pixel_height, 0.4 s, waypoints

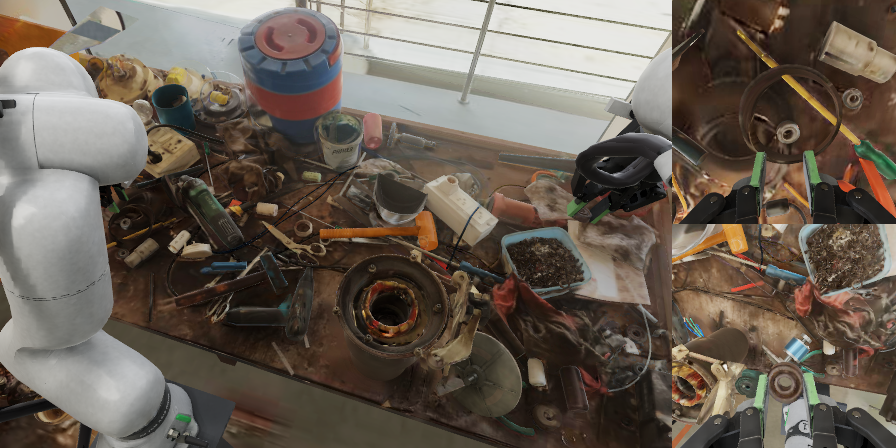R 407 576 436, -23 97 1, 96 23 -18, 34. L -554 883 696, 1 100 -7, -25 -6 -97, 37. Camera 975, 0 81 58, 100 0 0

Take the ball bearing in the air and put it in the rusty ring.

R481175398495536558466 L136170222466478453520
